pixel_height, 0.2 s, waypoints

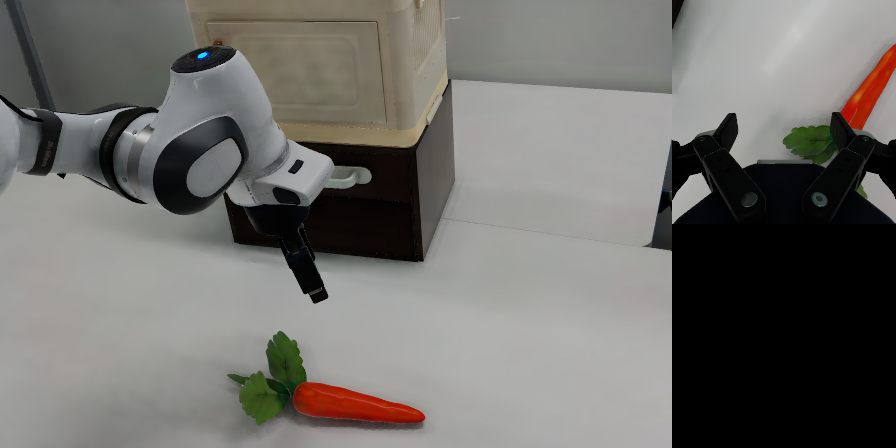R -104 607 800, 19 97 14, 25 9 -97, 89. Camera 751, -7 55 83, 99 12 0

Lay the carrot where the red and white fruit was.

R305304139496523511501
